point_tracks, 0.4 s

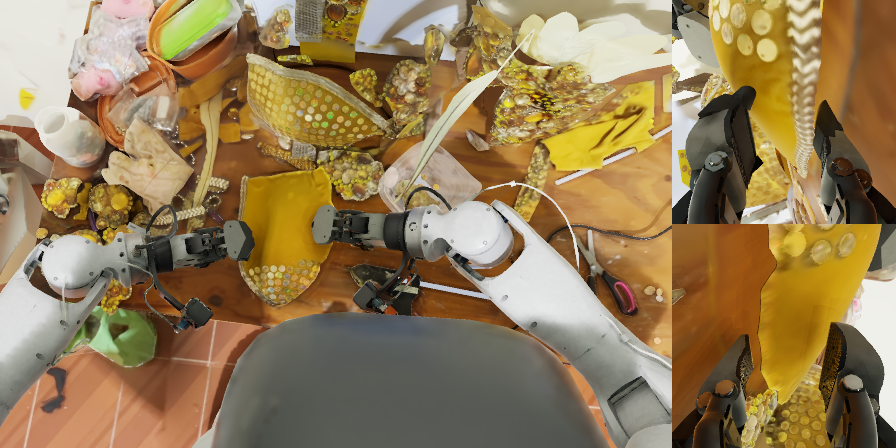R -18 9 923, -88 -1 47, -46 -24 -86, 48. L -145 30 920, 92 -12 38, -34 27 90, 35. Camera 944, 0 -20 -98
0: (395.6, 231.3, 0.866)
1: (334.7, 234.6, 0.952)
2: (314.2, 224.7, 0.894)
10: (165.1, 254.1, 0.874)
11: (240.2, 247.5, 0.945)
12: (247.3, 239.0, 0.895)

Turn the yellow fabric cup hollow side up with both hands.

0: (395.9, 231.3, 0.865)
1: (332.0, 233.3, 0.943)
2: (317.4, 226.3, 0.901)
10: (164.7, 253.7, 0.874)
11: (240.4, 246.5, 0.941)
12: (246.4, 239.0, 0.897)
